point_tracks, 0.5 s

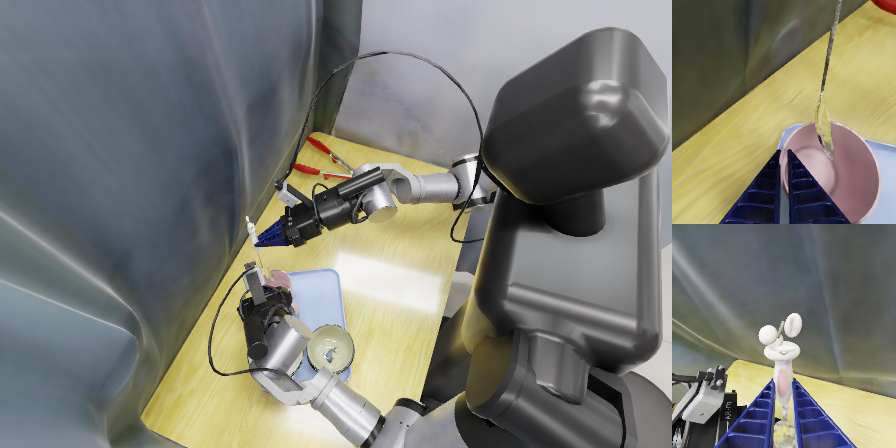R -177 39 868, -93 34 10, -14 -60 79, 17. L -187 162 959, -31 -31 90, 92 -33 20, 9. Camera 997, 0 -51 -86
0: (307.1, 222.9, 0.856)
1: (258.1, 246.3, 0.853)
2: (258.5, 236.0, 0.882)
10: (268.6, 313.4, 0.852)
11: (267.1, 286.4, 0.962)
12: (256.2, 290.5, 0.957)

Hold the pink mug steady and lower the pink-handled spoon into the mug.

0: (309.8, 233.5, 0.883)
1: (262.4, 253.7, 0.887)
2: (262.5, 248.1, 0.903)
10: (269.1, 313.7, 0.852)
11: (266.0, 287.3, 0.963)
12: (258.4, 290.2, 0.959)
